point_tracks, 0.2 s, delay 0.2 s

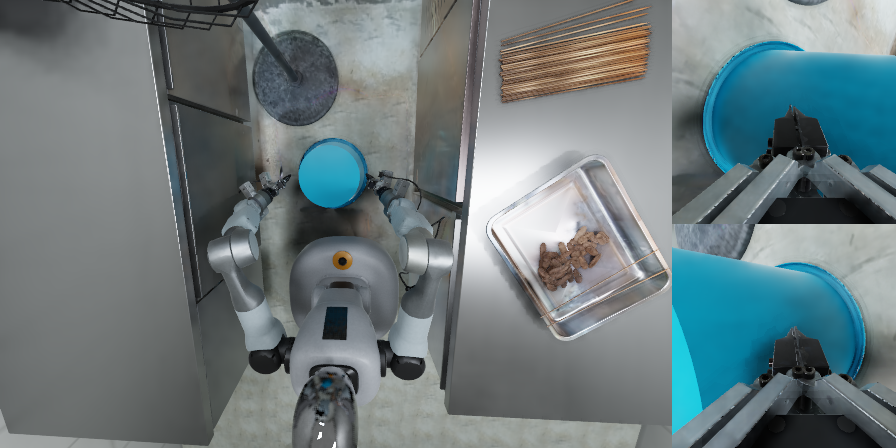R 137 -221 1216, -37 -59 72, 84 11 52, 0. L -209 -221 1244, 46 -59 67, 70 -23 -68, 0. Camera 1502, -7 22 -97
0: (379.8, 187.8, 1.130)
1: (365.0, 174.0, 1.211)
2: (368.5, 174.9, 1.222)
10: (274.1, 188.8, 1.164)
11: (291.4, 174.7, 1.238)
12: (288.9, 176.3, 1.251)

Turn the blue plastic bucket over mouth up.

0: (379.4, 185.2, 1.172)
1: (364.9, 173.0, 1.256)
2: (368.3, 174.1, 1.267)
10: (277.0, 186.4, 1.204)
11: (293.7, 173.9, 1.281)
12: (291.2, 175.6, 1.295)
